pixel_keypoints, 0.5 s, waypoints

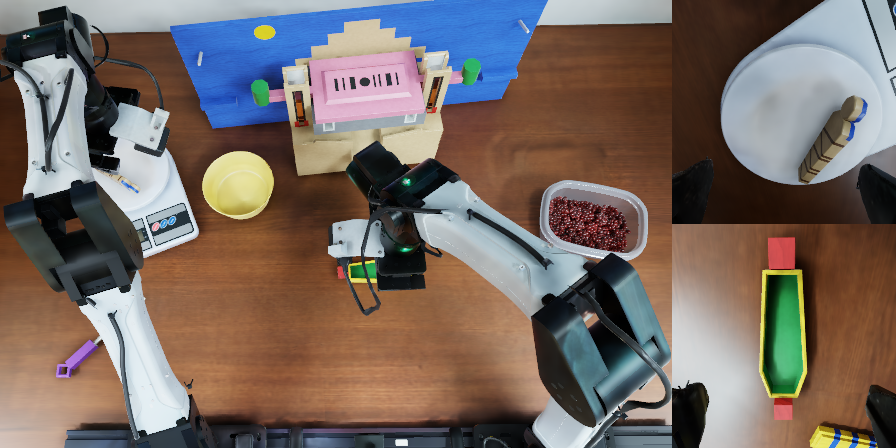R 85 52 857, -5 35 94, -7 -94 35, 82. L -345 -125 891, -3 33 94, -15 93 -33, 87. Camera 895, -1 -35 -94

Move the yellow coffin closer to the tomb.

R567511500558597501551506499 L256325499273428498292343498
